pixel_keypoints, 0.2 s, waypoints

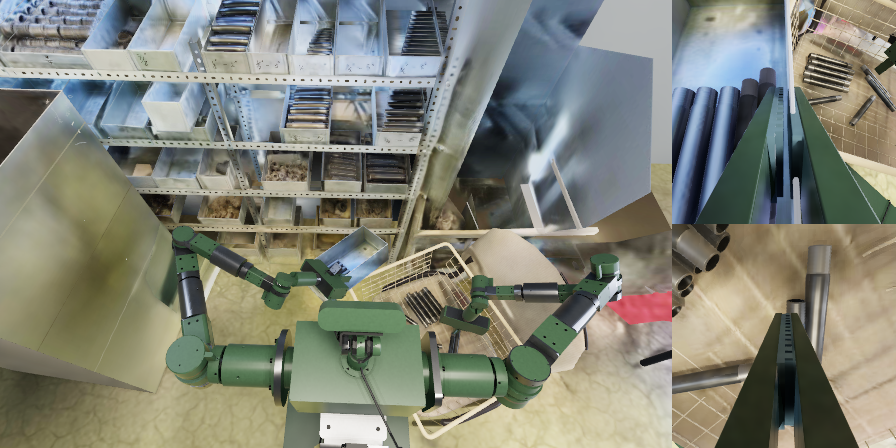R 451 401 1398, 0 54 84, 95 26 -17, 0. L 36 184 1260, 64 10 76, 62 52 -59, 3. Camera 1463, -1 -54 -84

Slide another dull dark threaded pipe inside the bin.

R619631482608646483613649482 L487581500512583502509579498
